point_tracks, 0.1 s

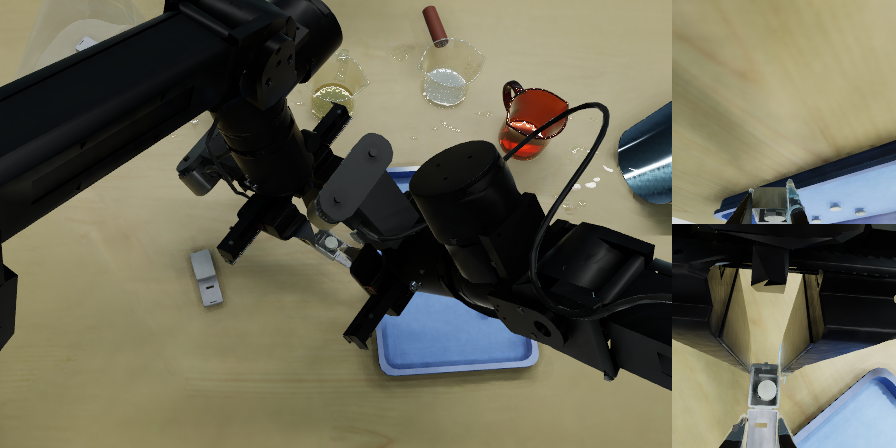R 17 20 687, -59 -7 81, 57 -75 35, 14. L -18 8 718, 29 59 75, 57 -74 36, 18. Camera 711, 4 -40 -92
0: (453.6, 261.7, 0.590)
1: (344.8, 261.6, 0.681)
2: (366.6, 232.2, 0.693)
10: (269.3, 144.7, 0.628)
11: (328.2, 217.6, 0.725)
12: (304.2, 248.3, 0.711)

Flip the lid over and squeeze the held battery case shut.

0: (466.5, 272.7, 0.593)
1: (357.6, 261.9, 0.683)
2: (370.3, 244.4, 0.690)
10: (269.3, 144.6, 0.628)
11: (323.4, 223.5, 0.722)
12: (308.8, 242.2, 0.714)
